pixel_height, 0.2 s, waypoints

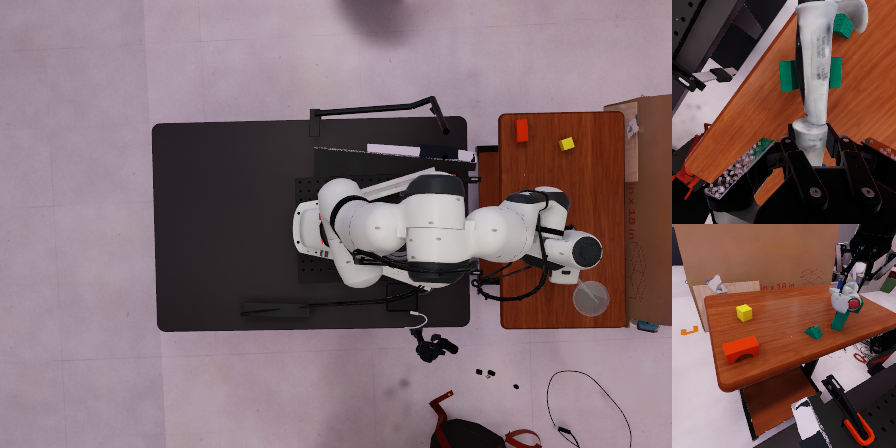R 506 1926 -108, 1 100 0, 76 0 65, 37. Camera 2018, -3 100 -3, 100 3 0

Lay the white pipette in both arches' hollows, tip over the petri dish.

R547244091500499500463
